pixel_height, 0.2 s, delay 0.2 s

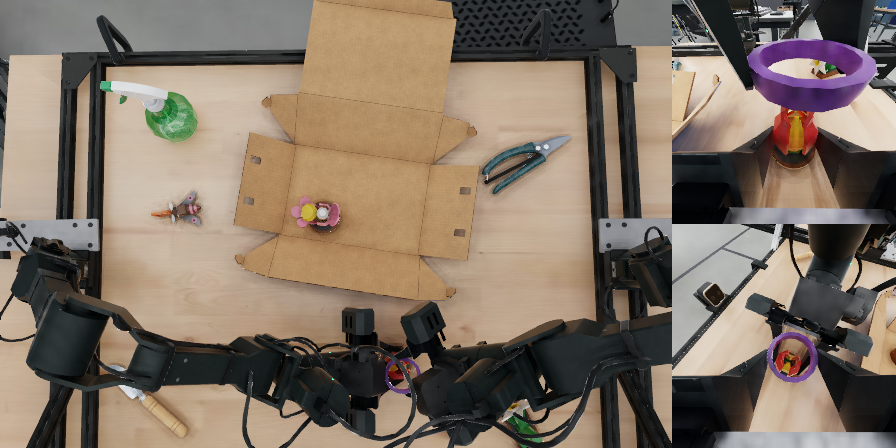R 84 737 -153, -66 72 -22, -39 -8 92, 52. L 77 811 -153, 87 50 -1, 0 -1 -100, 42. Camera 847, -2 100 9, 100 2 0

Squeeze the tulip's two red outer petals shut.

R403371081500517502459 L396365037500500500458
